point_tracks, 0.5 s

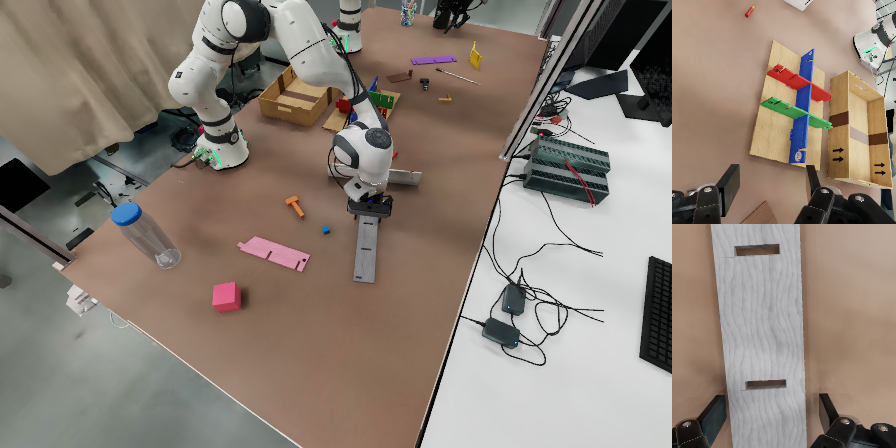R 110 -19 1057, 0 57 82, -99 -12 9, 80. L 437 -826 1268, -63 67 41, -78 -51 -37, 60. Camera 858, -2 -59 -81
0: (370.8, 196.3, 0.959)
1: (382.1, 220.4, 1.053)
2: (353.3, 216.9, 1.062)
10: (463.6, -1.7, 1.219)
11: (434.4, 18.9, 1.253)
12: (446.9, 33.2, 1.282)

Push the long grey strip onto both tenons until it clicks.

0: (370.9, 197.3, 0.959)
1: (383.0, 221.3, 1.051)
2: (354.2, 218.8, 1.060)
